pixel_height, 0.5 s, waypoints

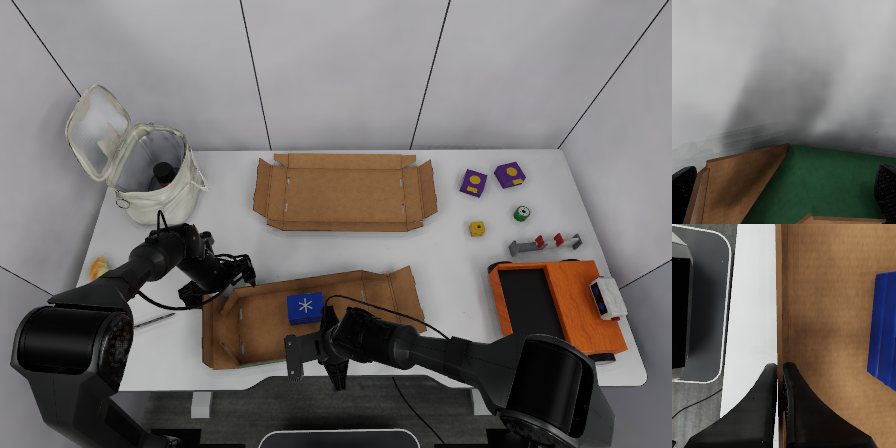R -21 806 165, -23 97 8, -15 -12 98, 3. L -219 815 288, 20 98 -5, 90 -16 41, 99. Camera 856, 0 87 49, 100 0 0

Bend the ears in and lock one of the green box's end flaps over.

R331363029494500493497 L247287059493498527501
